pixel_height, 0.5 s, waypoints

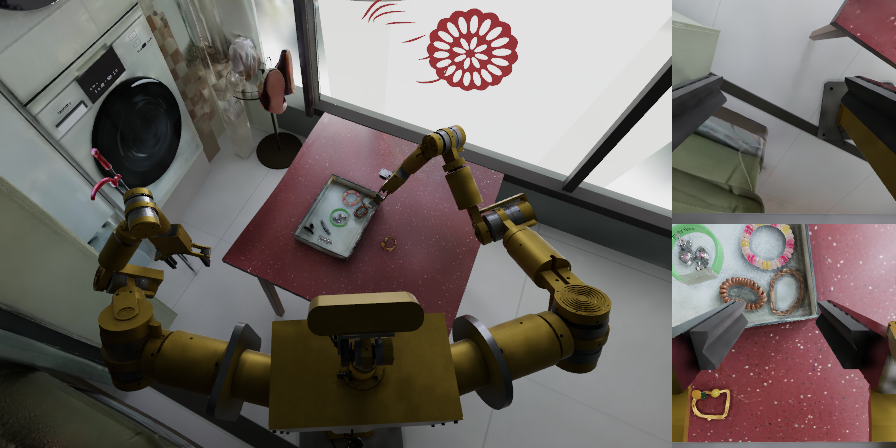R 136 1142 754, -30 94 19, 57 2 82, 61. L -466 1127 486, 1 100 -2, 100 -1 6, 91. Camera 1217, -1 87 49, 100 1 0

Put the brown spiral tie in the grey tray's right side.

R412182101502523498499 L192266091500500500500
